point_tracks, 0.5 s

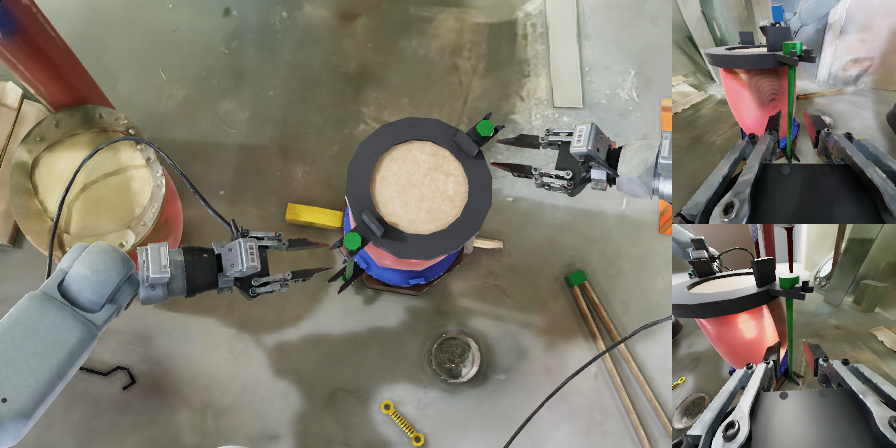R 233 -99 1078, -88 -16 44, 27 -94 22, 34. L -17 46 1045, 96 -9 27, 16 96 -23, 31. Camera 1247, 0 -23 -97
0: (589.9, 163.8, 1.025)
1: (497.5, 171.1, 1.072)
2: (506.2, 136.1, 1.084)
10: (235.6, 266.7, 1.012)
11: (326.1, 275.6, 1.039)
12: (320.4, 239.5, 1.051)

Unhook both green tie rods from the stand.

0: (572.4, 159.4, 1.026)
1: (480.9, 166.8, 1.073)
2: (489.7, 131.9, 1.085)
10: (253.2, 263.4, 1.012)
11: (343.2, 271.7, 1.039)
12: (337.3, 236.4, 1.050)
